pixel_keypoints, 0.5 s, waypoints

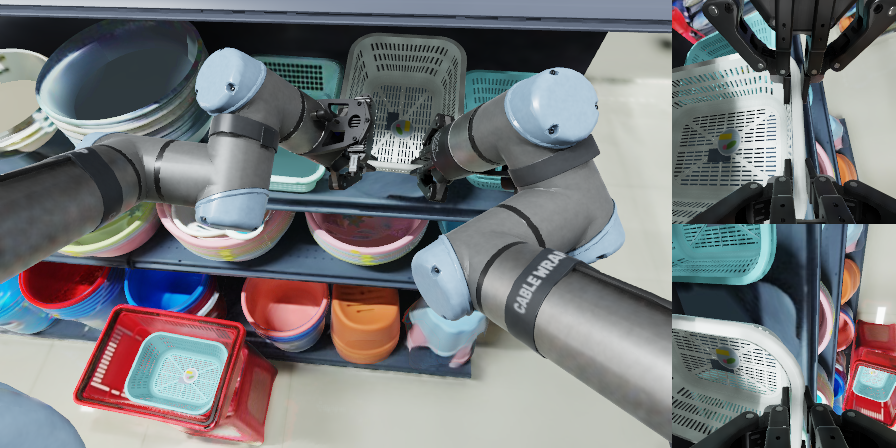R 136 -92 704, -24 6 97, -13 99 -9, 15. L 54 -102 716, 56 17 81, -13 98 -12, 15. Camera 744, -4 -52 -85

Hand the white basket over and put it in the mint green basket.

R628388465591386473587442469 L490373500532418501532400499
